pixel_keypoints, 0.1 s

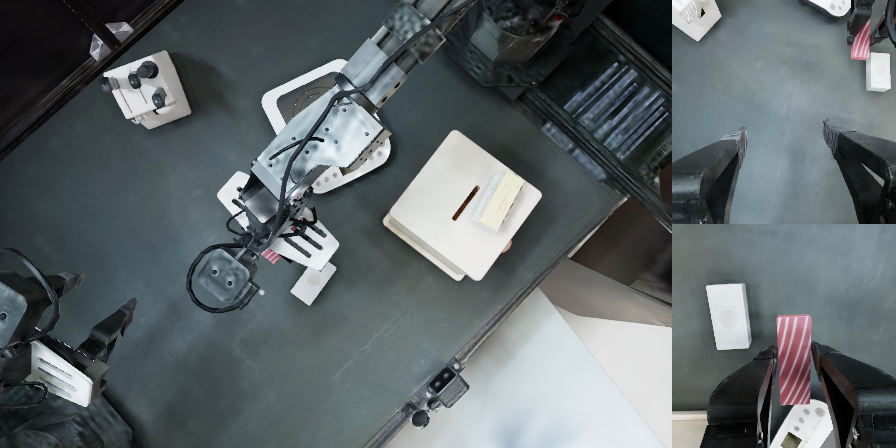R -77 23 632, -14 32 94, -80 -59 8, 24. L -262 78 514, 32 -47 82, 88 47 -7, 61. Camera 717, 0 -13 -99

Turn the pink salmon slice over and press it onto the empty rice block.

R450483491451535493440522490 L170719497300628496236573497
